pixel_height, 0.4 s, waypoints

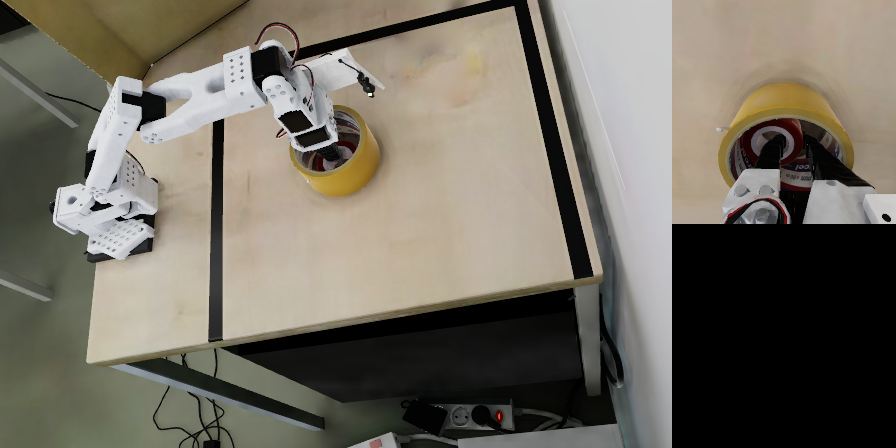R -224 606 380, 3 100 0, -12 0 99, 14. Camera 631, -32 85 41, 94 35 0

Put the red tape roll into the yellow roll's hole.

R336153025500500500515
